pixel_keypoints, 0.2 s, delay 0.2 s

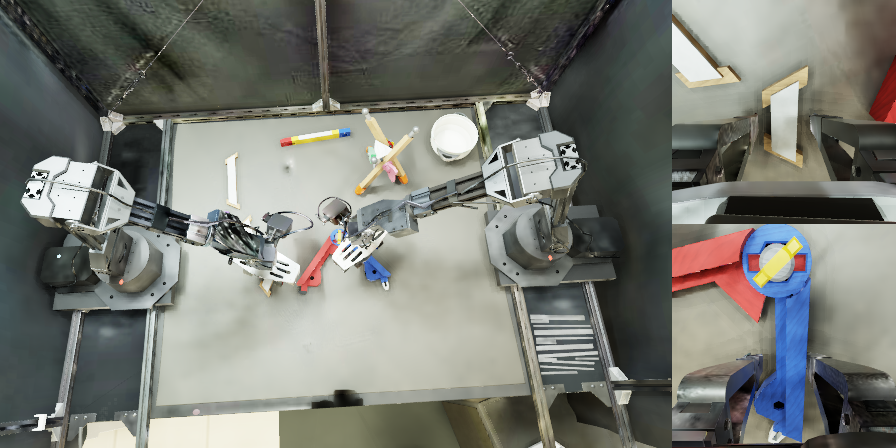R 63 78 1039, 1 35 94, 72 -66 24, 33. L -159 126 1030, 1 35 94, 94 31 -12, 39. Camera 1022, -1 -34 -94

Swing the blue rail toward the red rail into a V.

R523530495511563496531542495 L426559500444584500424573500
